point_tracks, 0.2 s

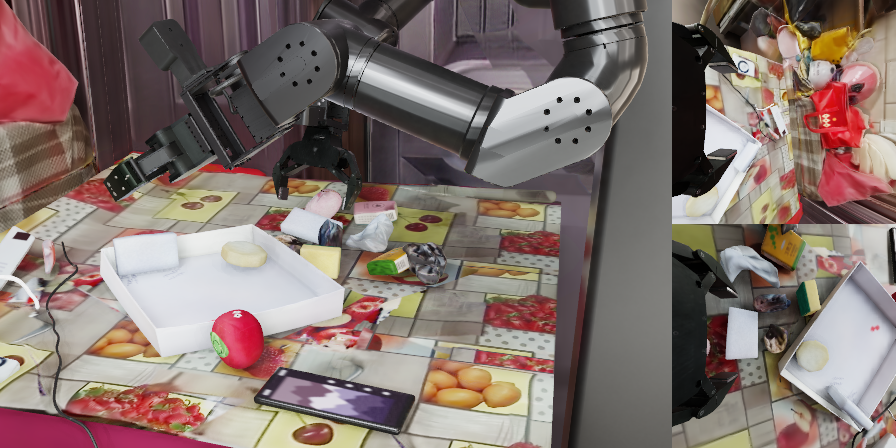R -39 -18 1399, -14 99 6, -92 -16 37, 107. L -246 -48 1030, -75 42 50, 41 -30 86, 107. Camera 510, 1 -94 -35
0: (322.9, 140.7, 1.392)
1: (348.0, 219.2, 1.376)
2: (278.0, 207.4, 1.423)
10: (199.7, 137.0, 0.969)
11: (163.5, 170.9, 1.084)
12: (98.9, 198.7, 0.975)

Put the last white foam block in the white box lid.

0: (323.1, 153.7, 1.393)
1: (347.9, 232.3, 1.376)
2: (278.7, 220.0, 1.427)
